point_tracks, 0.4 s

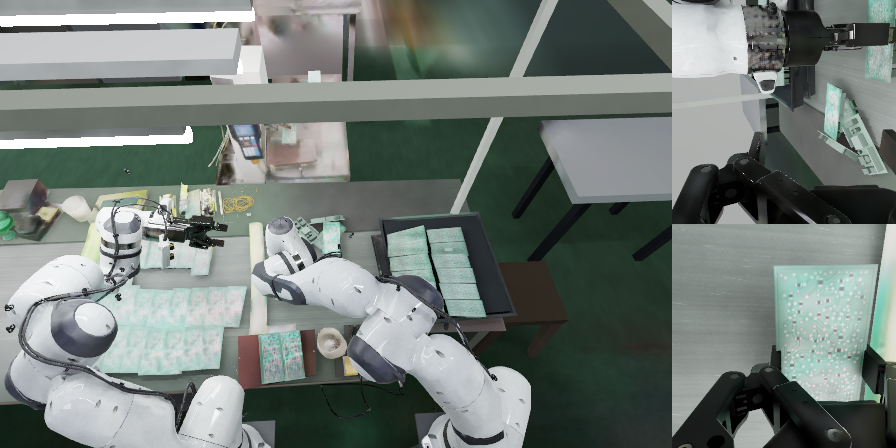R -179 198 1302, -9 57 82, -99 4 -14, 61. L -340 39 1177, 94 15 30, -34 54 77, 88. Camera 1250, 0 -57 -82
0: (282.9, 265.0, 1.204)
1: (295.6, 281.1, 1.308)
2: (271.6, 282.7, 1.296)
10: (185.0, 230.7, 1.141)
11: (224.2, 245.1, 1.219)
12: (228.3, 227.2, 1.136)

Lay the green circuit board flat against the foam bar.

0: (277.6, 269.9, 1.217)
1: (287.9, 285.3, 1.318)
2: (276.1, 286.5, 1.315)
10: (185.3, 230.5, 1.141)
11: (224.4, 245.1, 1.219)
12: (228.5, 227.1, 1.136)
